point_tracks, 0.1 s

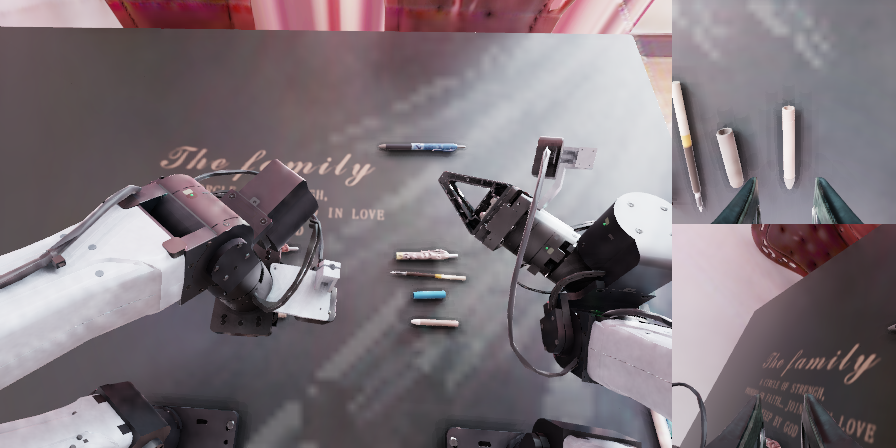R 143 -51 463, -69 -60 40, 52 -3 85, 21. L -96 105 503, 3 41 91, -6 91 -41, 28. Camera 557, -3 -42 -91
0: (544.3, 243.4, 0.415)
1: (449.6, 181.1, 0.446)
2: (458.4, 183.1, 0.481)
10: (238.8, 277.8, 0.394)
11: (260.2, 322.1, 0.493)
12: (265.3, 285.9, 0.513)

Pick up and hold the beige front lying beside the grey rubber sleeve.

0: (549.8, 242.9, 0.401)
1: (449.8, 180.3, 0.420)
2: (457.1, 179.2, 0.456)
10: (238.9, 277.7, 0.394)
11: (260.2, 322.4, 0.493)
12: (265.3, 285.6, 0.513)
